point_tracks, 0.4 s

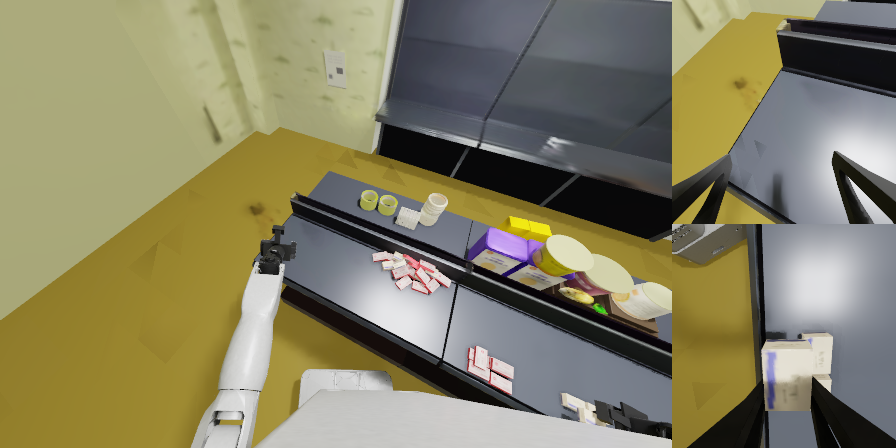R 783 589 637, -15 51 85, 45 -73 52, 36. L -228 81 896, -6 -29 96, 99 11 9, 89. Base. Camera 955, 0 -58 -82
0: (656.4, 435.2, 0.536)
1: (601.3, 434.0, 0.623)
2: (597.8, 411.2, 0.652)
10: (275.4, 255.7, 0.781)
11: (294.6, 244.6, 0.901)
12: (268.2, 242.0, 0.891)
base: (0.000, 0.000, 0.000)

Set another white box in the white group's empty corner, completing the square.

0: (655.5, 439.1, 0.543)
1: (600.9, 436.8, 0.630)
2: (597.4, 415.0, 0.658)
base: (0.000, 0.000, 0.001)
